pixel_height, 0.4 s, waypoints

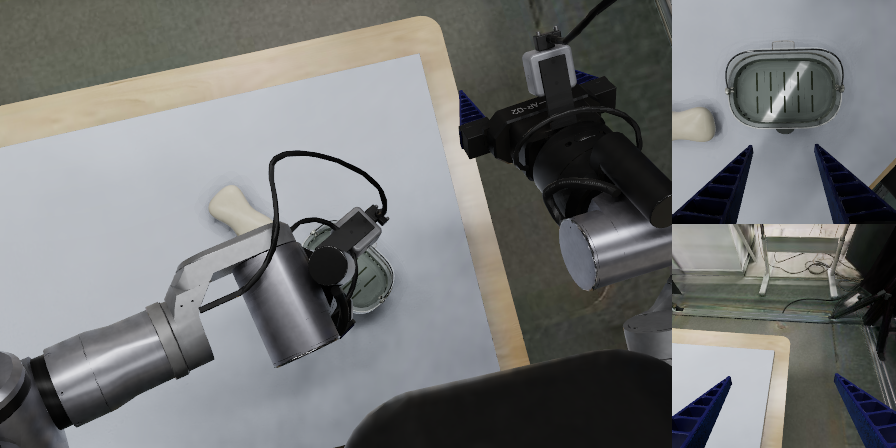R 193 898 327, -28 58 76, 94 2 34, 103. L -24 1037 105, 13 98 13, 70 0 -71, 63. Camera 1125, 0 98 18, 100 0 0

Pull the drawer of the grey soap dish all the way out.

L318293087498500501499
